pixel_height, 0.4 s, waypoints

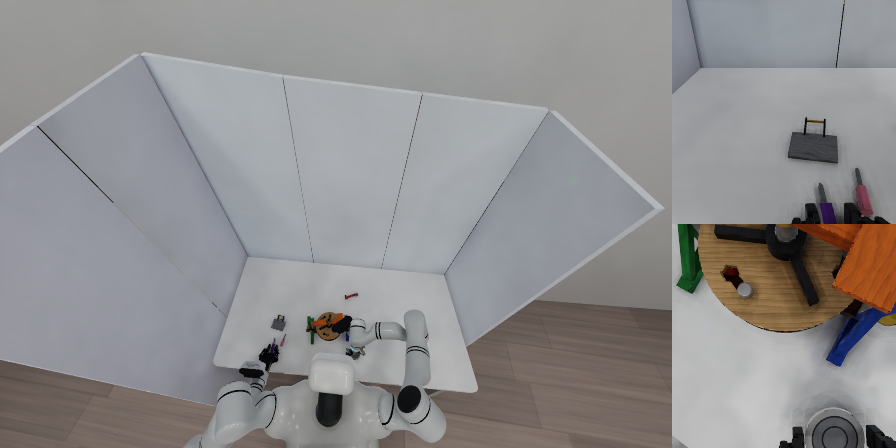R 62 1300 292, 0 100 0, 85 0 53, 62. L -329 1316 318, 8 50 86, 100 0 -10, 28. Camera 1334, -1 77 63, 100 2 0

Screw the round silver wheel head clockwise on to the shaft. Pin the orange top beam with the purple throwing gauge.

R355353033500500500459 L273348015500500500472
